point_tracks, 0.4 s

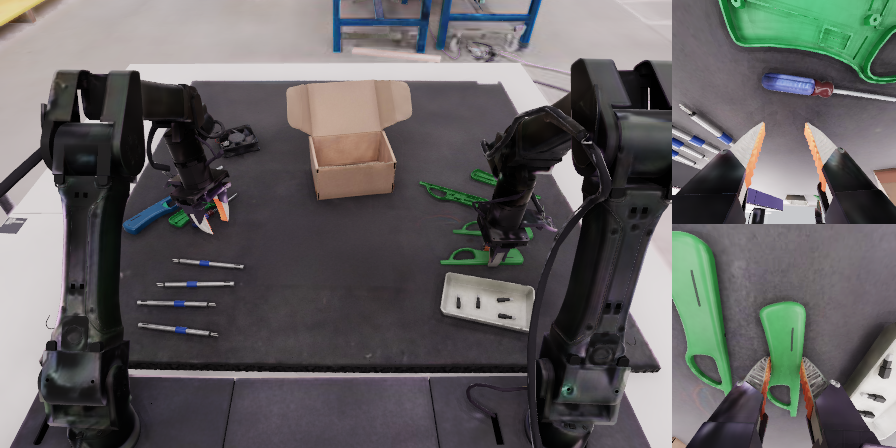R 294 57 825, 1 72 69, 0 69 -72, 31. L -244 -9 874, 18 81 56, 47 -58 67, 43. Camera 623, -1 -73 -69
0: (507.8, 206.6, 0.742)
1: (487.6, 244.3, 0.843)
2: (494.5, 264.4, 0.806)
10: (192.7, 167.3, 0.807)
11: (224.7, 211.0, 0.895)
12: (204.1, 228.9, 0.853)

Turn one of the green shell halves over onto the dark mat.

0: (520.4, 182.0, 0.697)
1: (495.0, 231.3, 0.786)
2: (498.6, 239.2, 0.772)
10: (188.2, 148.8, 0.741)
11: (244.7, 185.6, 0.818)
12: (220.8, 210.9, 0.795)
